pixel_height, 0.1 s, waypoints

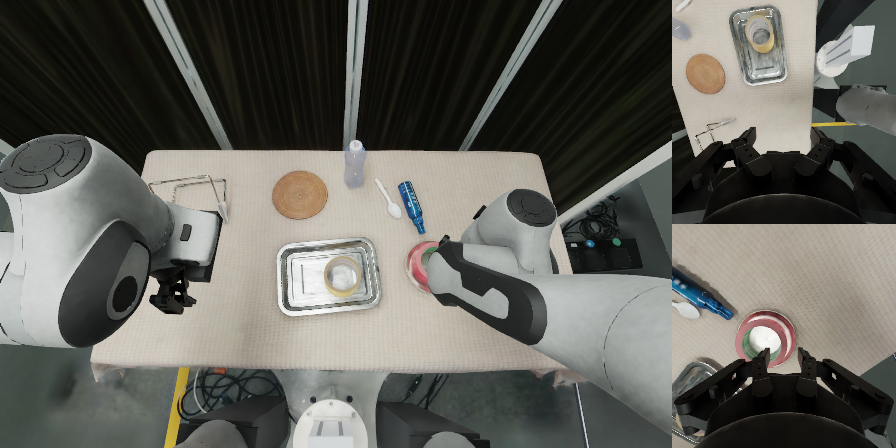R 283 763 214, 0 100 0, 76 0 -65, 44. L -235 558 146, -1 100 -2, -5 -2 -100, 85. Camera 858, 0 92 39, 100 0 0

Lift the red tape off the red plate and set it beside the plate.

R456268089499500500501
